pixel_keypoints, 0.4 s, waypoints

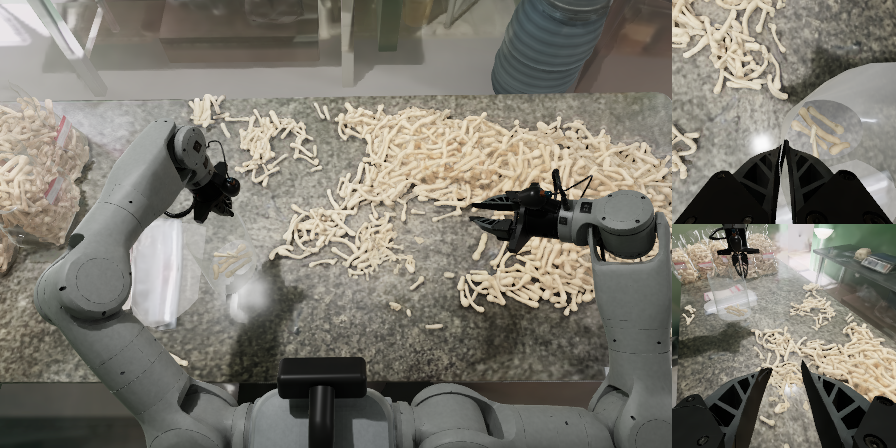R 274 -23 920, -74 -10 66, 45 -81 38, 32. L -245 -25 1091, 22 47 86, -25 88 -42, 4. Camera 1195, -2 -44 -90

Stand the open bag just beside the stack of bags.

R701490500633500499643465501 L367446521390492521392482518
